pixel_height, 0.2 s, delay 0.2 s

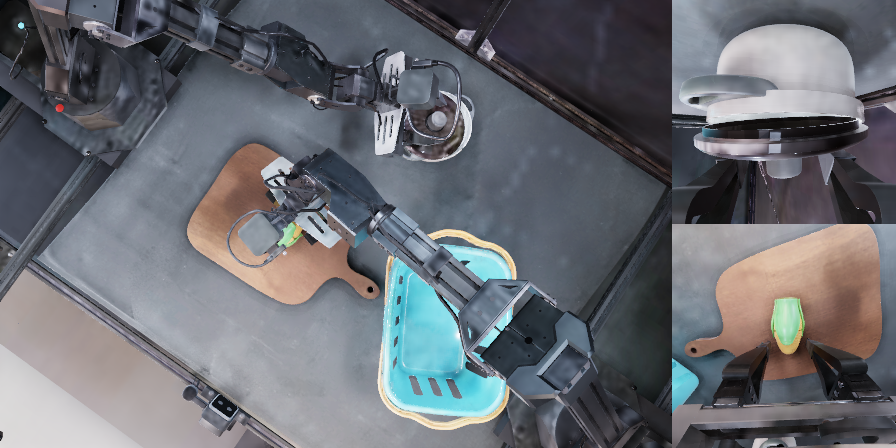R -63 871 81, -23 95 -20, -66 0 75, 52. L 161 829 234, 86 50 -10, 11 0 99, 55. Camera 912, 0 100 8, 100 0 0

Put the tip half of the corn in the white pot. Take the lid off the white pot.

R299220041500500500471 L438121082500500500465
